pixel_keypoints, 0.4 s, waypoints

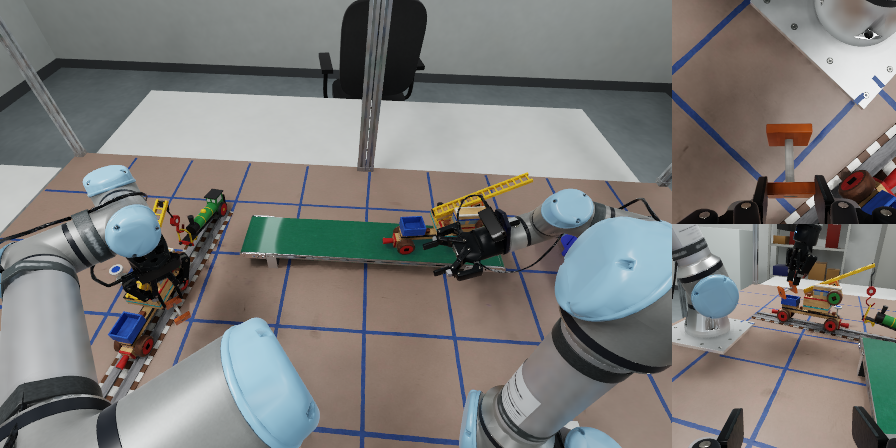R 227 86 838, -94 32 12, -19 -78 60, 72. L -374 167 788, 7 81 59, -76 43 -49, 35. Camera 897, 1 -67 -74

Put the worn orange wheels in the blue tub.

R642530501599576503587532498 L270600475310641512312628494
